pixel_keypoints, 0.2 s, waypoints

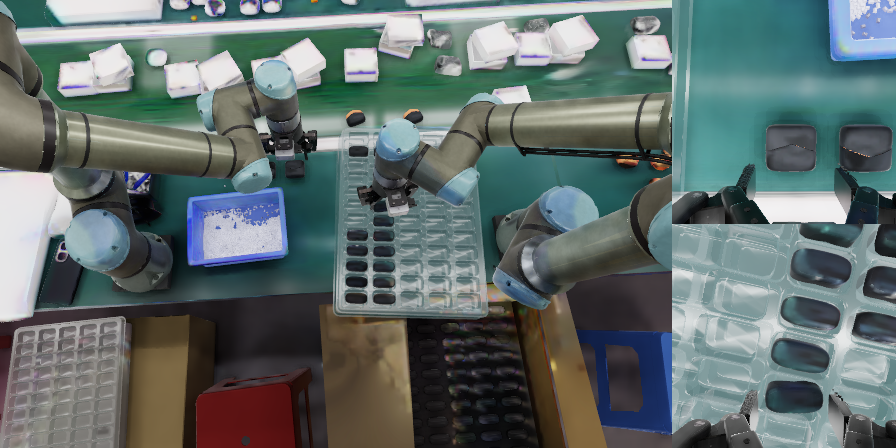R 120 -54 1030, 2 32 95, -98 18 -4, 59. L -115 -180 1083, 1 32 95, -100 5 -1, 67. Camera 1022, -1 -32 -95

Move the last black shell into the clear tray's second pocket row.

R552439507563464507530473506 L451361500441399500471397500
